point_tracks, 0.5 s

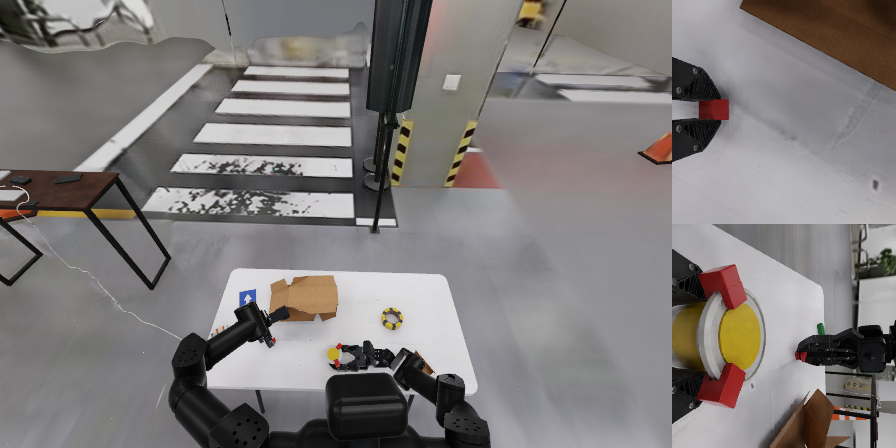R -15 584 1221, -95 12 29, 12 -71 69, 58. L -296 532 1261, 7 67 74, 50 62 -60, 18. Camera 1299, 2 -70 -71
0: (359.3, 358.2, 1.186)
1: (331.3, 367.3, 1.194)
2: (333.6, 348.7, 1.248)
10: (263.3, 332.1, 1.172)
11: (271.8, 345.9, 1.250)
12: (268.8, 338.6, 1.273)

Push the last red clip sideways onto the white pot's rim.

0: (358.9, 358.3, 1.186)
1: (331.2, 366.0, 1.198)
2: (333.0, 350.5, 1.243)
10: (268.4, 328.2, 1.135)
11: (276.3, 341.7, 1.216)
12: (274.7, 336.5, 1.231)
